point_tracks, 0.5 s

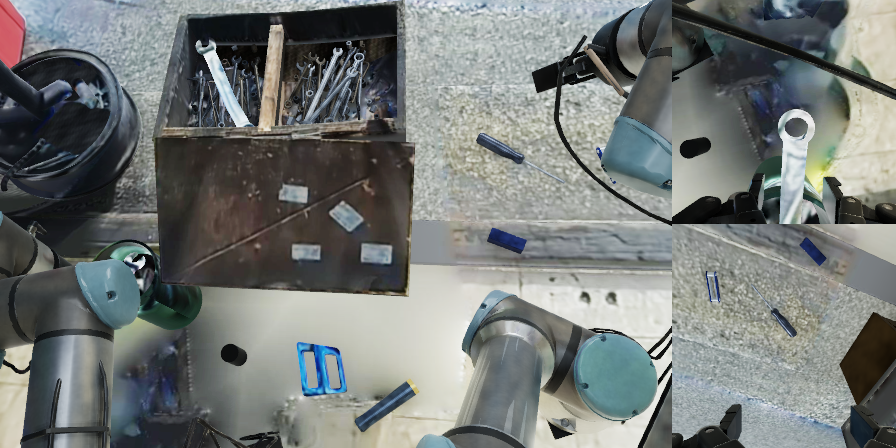R 317 -204 736, -3 -10 99, -95 30 0, 88. L -391 136 883, 9 44 89, -96 -20 19, 51. Camera 1064, -13 -36 -93
0: (622.8, 52.6, 0.617)
1: (611.6, 58.9, 0.736)
2: (534.9, 83.4, 0.736)
10: (50.5, 283.3, 0.776)
11: (72.7, 304.0, 0.890)
12: (111.6, 314.2, 0.876)

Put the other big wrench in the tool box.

10: (59.6, 287.6, 0.797)
11: (90.6, 310.6, 0.907)
12: (107.6, 314.9, 0.901)
